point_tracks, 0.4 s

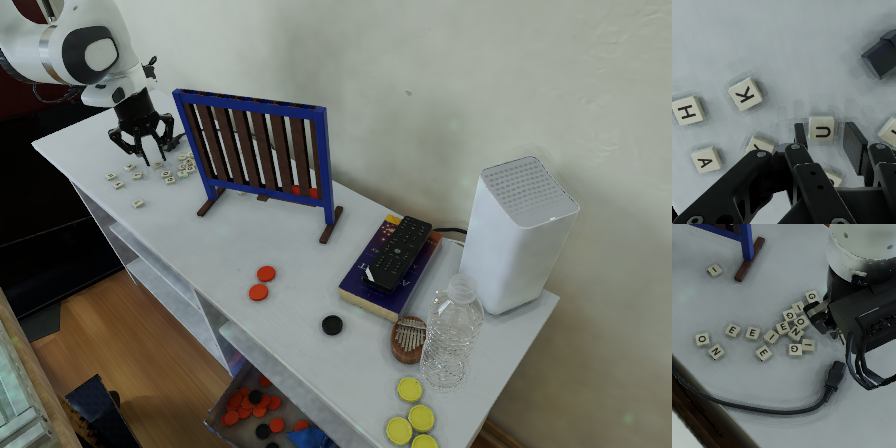R -416 -152 973, 5 72 69, 87 -37 33, 34. Camera 563, -5 -72 -69
0: (135.1, 110.1, 0.891)
1: (142.7, 161.5, 0.964)
2: (166.4, 153.9, 0.982)

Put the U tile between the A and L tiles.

0: (136.3, 113.5, 0.897)
1: (143.9, 164.2, 0.970)
2: (167.2, 156.7, 0.988)
